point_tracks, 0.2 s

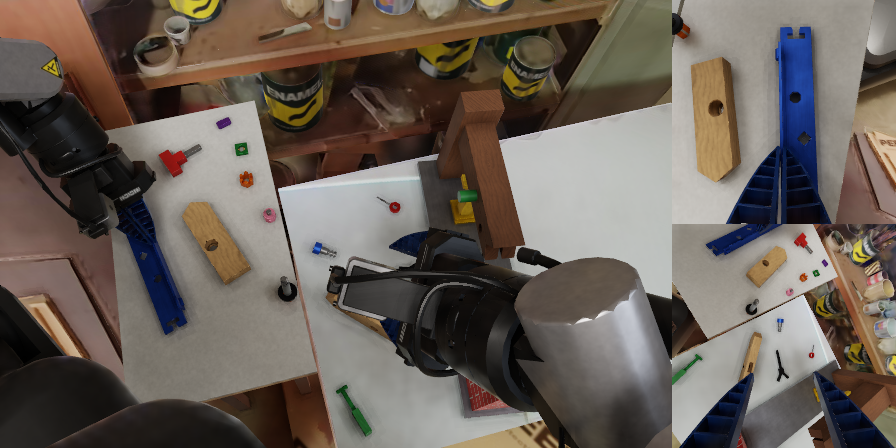R 61 58 578, -36 -11 93, 26 -97 -2, 59. L -279 16 815, 36 69 63, -87 48 -2, 3. Camera 775, 0 -41 -91
0: (458.1, 308.0, 0.467)
1: (384.1, 315.3, 0.579)
2: (403.7, 242.7, 0.577)
10: (96.7, 174.5, 0.739)
11: (141.3, 238.3, 0.815)
12: (155.0, 230.8, 0.815)

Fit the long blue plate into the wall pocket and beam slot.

0: (466.8, 342.6, 0.453)
1: (398.2, 359.7, 0.564)
2: (408.2, 281.9, 0.569)
10: (96.5, 174.5, 0.739)
11: (142.1, 237.8, 0.814)
12: (154.0, 231.2, 0.815)
